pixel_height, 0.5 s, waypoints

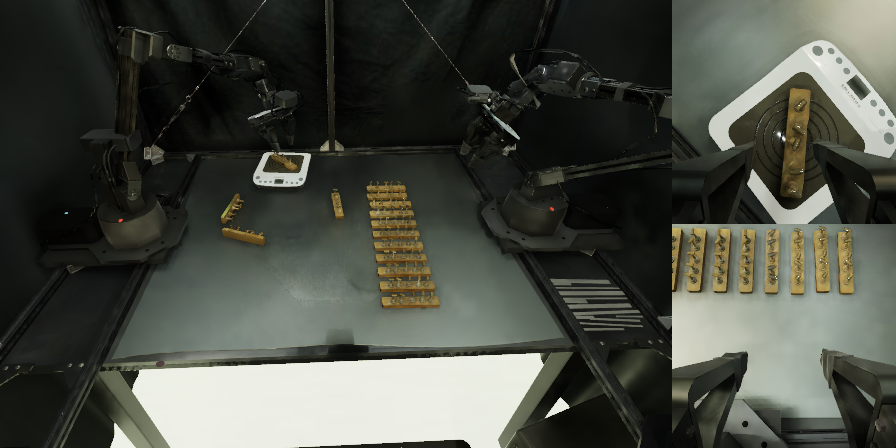R 317 427 804, -57 82 -1, -3 -1 100, 54. L -157 498 1015, 32 90 -28, -67 1 -74, 44. Camera 588, 0 62 79, 100 1 0

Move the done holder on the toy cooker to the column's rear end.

R469156161500500500500 L277142094499506499501
